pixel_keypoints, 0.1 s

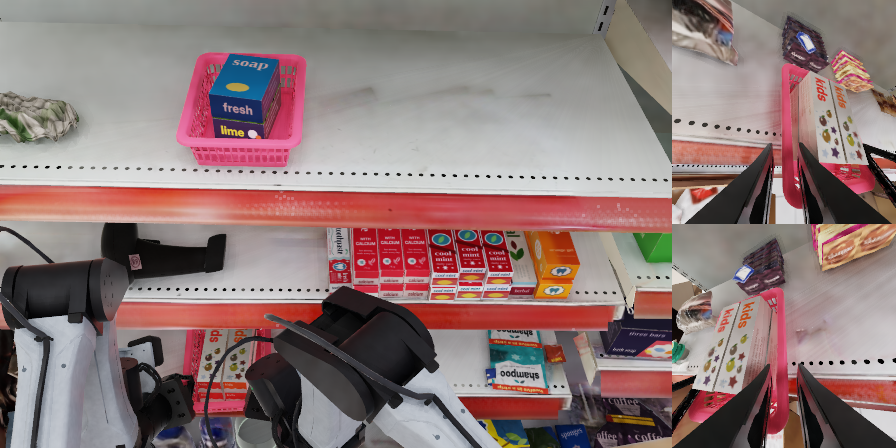R -100 238 1020, -30 -16 94, 91 25 33, 28. L -239 245 1009, 19 -17 97, 92 -32 -24, 27. Camera 956, 2 -69 -72

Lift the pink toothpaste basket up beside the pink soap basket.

R452775507417723505448731507 L311790508360730507332743508
